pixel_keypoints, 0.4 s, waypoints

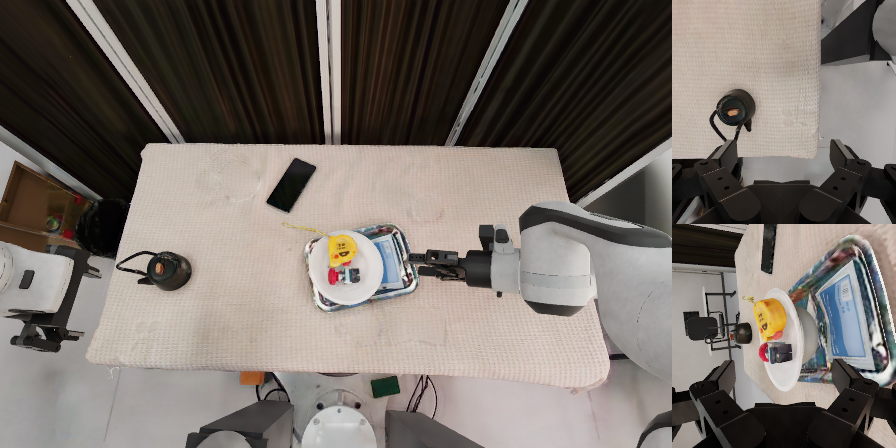R 174 89 784, -87 0 49, 45 39 81, 85. L -399 127 573, 1 37 93, -6 93 -37, 85. Camera 897, 0 -37 -93

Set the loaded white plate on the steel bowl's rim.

R638571491573555487586578494 L191596500
